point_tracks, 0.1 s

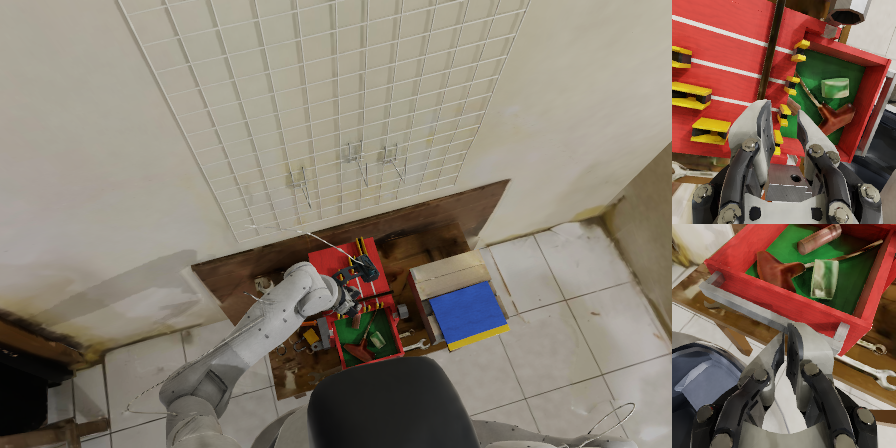R 139 392 1310, -64 -48 60, 73 -62 28, 0. L 52 207 1299, 49 27 83, 50 69 -52, 19. Camera 1481, -1 -41 -91
0: (423.4, 405.7, 1.238)
1: (386.4, 376.5, 1.307)
2: (391.8, 371.1, 1.313)
10: (333.6, 296.8, 1.199)
11: (360.2, 309.6, 1.289)
12: (352.3, 297.9, 1.309)

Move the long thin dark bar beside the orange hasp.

0: (418.9, 389.2, 1.253)
1: (382.7, 360.8, 1.322)
2: (388.0, 355.5, 1.327)
10: (332.6, 287.2, 1.210)
11: (357.1, 303.7, 1.299)
12: (351.4, 291.6, 1.319)
